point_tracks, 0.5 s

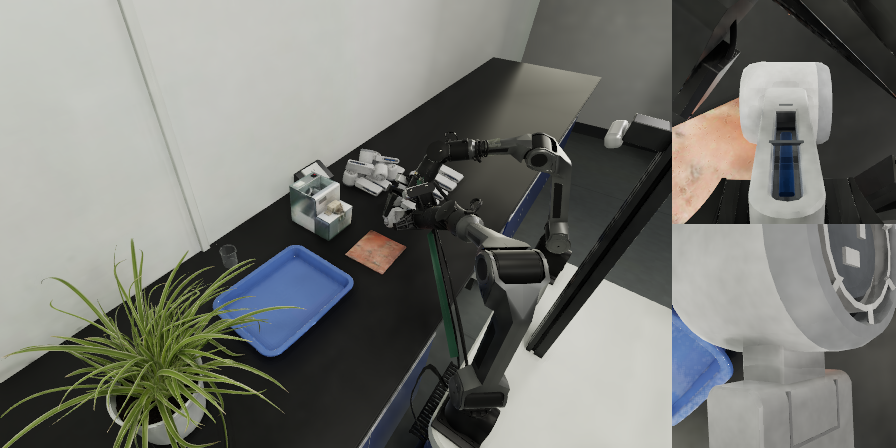R 194 -15 1101, -44 87 24, 89 37 27, 83. L 209 -14 1056, -27 -1 96, 93 -27 25, 20. Camera 842, 0 -77 -64
0: (421.5, 182.6, 1.072)
1: (386.6, 212.2, 1.087)
2: (415.8, 225.3, 1.115)
10: (431.5, 219.1, 0.940)
11: (416.1, 217.3, 1.061)
12: (403.5, 221.1, 1.051)

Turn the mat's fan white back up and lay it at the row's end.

0: (421.4, 182.7, 1.072)
1: (386.5, 212.2, 1.087)
2: (416.1, 225.4, 1.115)
10: (433.0, 218.8, 0.938)
11: (412.1, 221.3, 1.055)
12: (408.6, 215.5, 1.051)
